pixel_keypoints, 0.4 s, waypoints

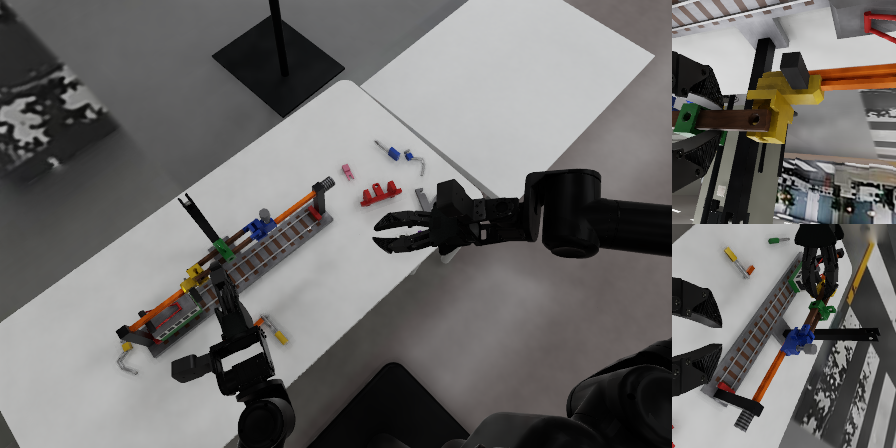R 90 20 840, -81 10 57, 16 -90 39, 16. L -253 97 898, -39 -68 62, -16 -61 -77, 18. Camera 1053, 0 -39 -92

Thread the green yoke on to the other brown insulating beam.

R600506500543529499545501501 L398634506384563514388571498
